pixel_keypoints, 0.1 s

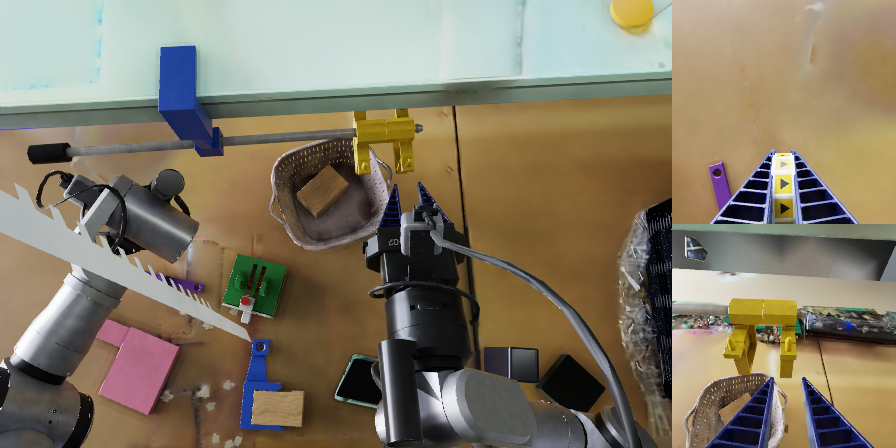R 95 -45 659, -5 -87 49, 100 -7 -3, 30. L -361 -6 899, -44 -2 90, 47 -86 21, 18. Camera 924, 0 -24 -97

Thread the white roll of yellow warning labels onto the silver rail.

R584574500551451500592447500 L305498493302489492296503496
